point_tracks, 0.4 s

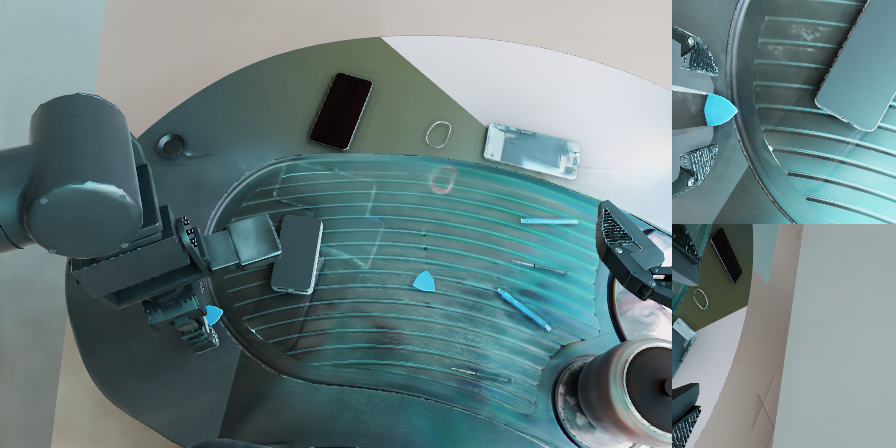R 312 -44 535, -32 -75 58, 94 -34 8, 82. L -179 122 685, 0 39 92, 36 86 -37, 30. Camera 706, 0 -38 -92
0: (725.0, 275.1, 0.465)
1: (592.9, 198.1, 0.530)
2: (680.9, 165.5, 0.539)
10: (175.0, 291.0, 0.575)
11: (206.3, 333.2, 0.676)
12: (196.5, 298.5, 0.695)

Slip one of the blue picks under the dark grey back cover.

10: (202.0, 254.6, 0.573)
11: (225.3, 301.0, 0.675)
12: (224.7, 267.3, 0.692)
